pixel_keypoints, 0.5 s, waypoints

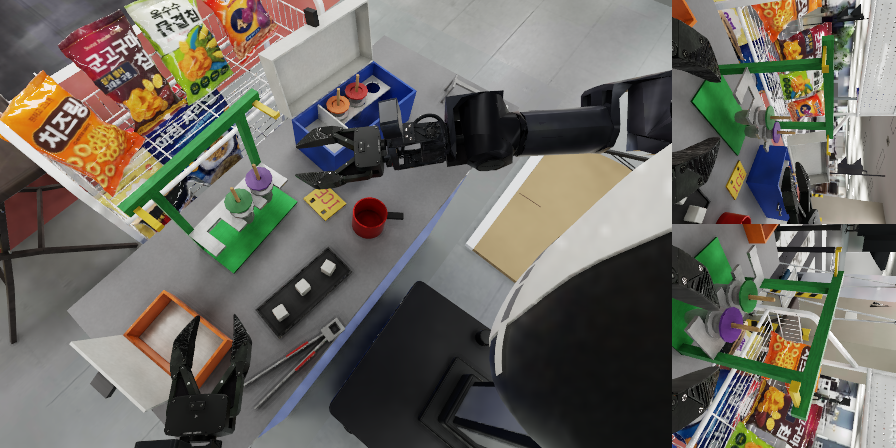R -74 -123 665, -97 7 23, -1 -97 25, 60. L -194 154 557, -6 -82 57, 100 -5 3, 61. Camera 704, 0 -42 -91

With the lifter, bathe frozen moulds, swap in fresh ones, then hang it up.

R566342550518406577503347529 L370762499406638500359642500
